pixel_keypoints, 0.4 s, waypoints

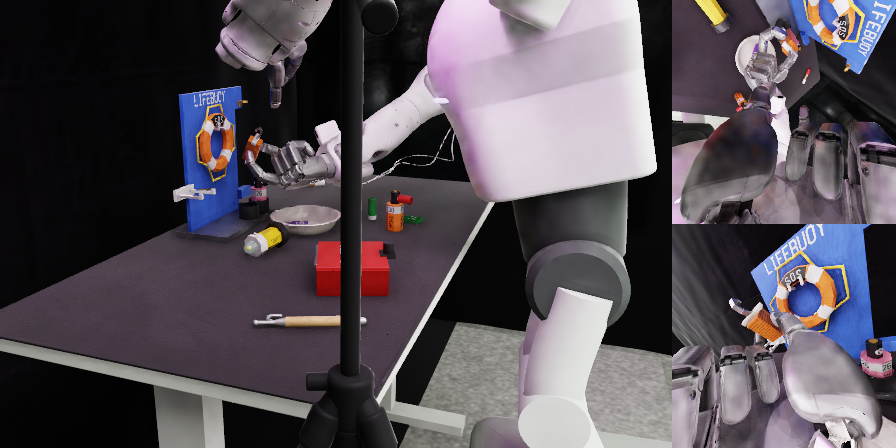R -166 -150 1253, -84 -51 -21, 14 -56 81, 22, tips -49 -80 194, -46 -112 195, -28 -78 95, -8 -81 90, 11 -88 80. L -113 -247 1163, -30 59 75, 14 -75 65, 54, tips -55 68 192, -54 133 193, -28 84 91, -7 86 85, 10 93 75. Camera 391, 0 -96 -28

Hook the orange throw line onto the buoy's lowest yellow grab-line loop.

R463453496406436534409432520i500500500 L455225500443283502435323499t500500500i500500500m500500500
